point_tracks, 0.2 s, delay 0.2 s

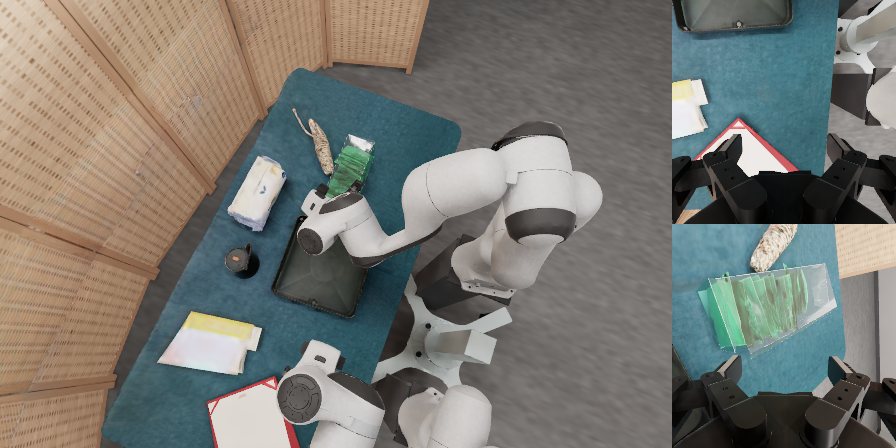R 49 -81 1175, 33 -37 87, 46 -74 -49, 85. L -46 367 907, 3 31 95, 93 35 -14, 85. Camera 1272, 0 -29 -96
0: (339.3, 210.7, 1.071)
1: (344.0, 210.2, 1.201)
2: (360.9, 183.2, 1.149)
10: (311.5, 386.9, 0.793)
11: (337.1, 392.1, 0.900)
12: (295.4, 373.7, 0.915)

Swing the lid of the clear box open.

0: (334.9, 214.2, 1.090)
1: (341.6, 210.8, 1.218)
2: (352.9, 182.5, 1.162)
